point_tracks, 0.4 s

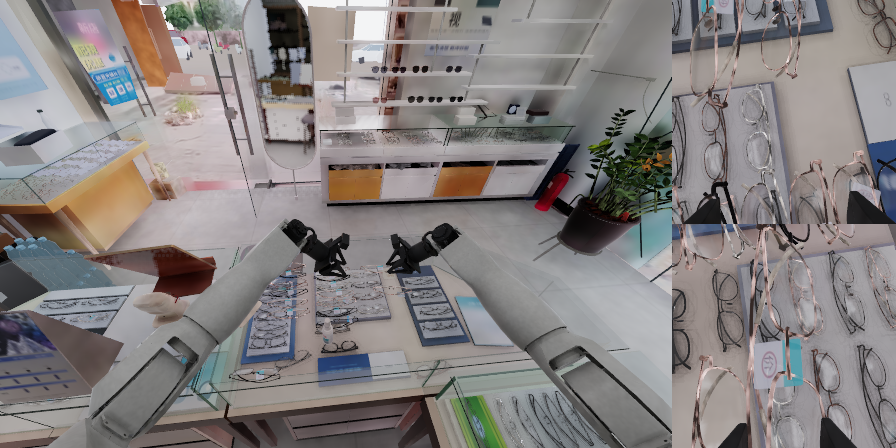R 187 150 818, -70 52 49, 7 -63 77, 28. L 23 146 773, 70 57 42, -6 64 -77, 49. Base. Camera 713, 1 -77 -64
0: (420.8, 251.5, 0.759)
1: (391.0, 273.0, 0.799)
2: (389.5, 262.2, 0.836)
10: (315.8, 249.3, 0.722)
11: (342.5, 277.3, 0.746)
12: (343.3, 260.6, 0.800)
base: (0.000, 0.000, 0.000)

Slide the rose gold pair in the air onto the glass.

0: (425.7, 247.3, 0.800)
1: (396.7, 267.1, 0.842)
2: (395.2, 258.1, 0.875)
10: (303.4, 249.8, 0.709)
11: (332.3, 277.4, 0.732)
12: (333.3, 260.1, 0.786)
